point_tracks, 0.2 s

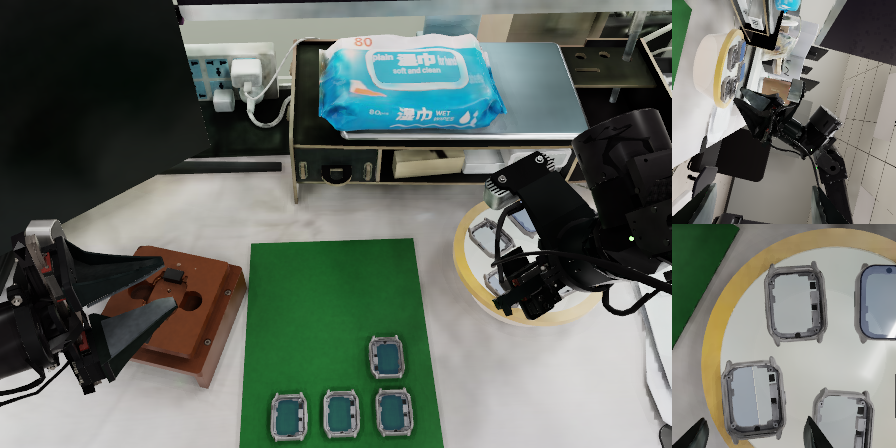R 196 53 590, -21 25 94, 85 -42 31, 45. L -151 55 484, 89 -30 34, -1 -76 -65, 48. Camera 604, 0 -60 -80
0: (603.1, 251.0, 0.477)
1: (502.7, 290.0, 0.580)
2: (550.6, 261.2, 0.600)
10: (1.4, 342.6, 0.443)
11: (147.9, 261.0, 0.462)
12: (164.7, 316.2, 0.506)

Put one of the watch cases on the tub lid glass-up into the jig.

0: (602.0, 256.8, 0.477)
1: (502.3, 297.1, 0.579)
2: (549.7, 268.1, 0.599)
10: (1.4, 342.7, 0.443)
11: (147.8, 260.8, 0.462)
12: (164.8, 316.4, 0.506)
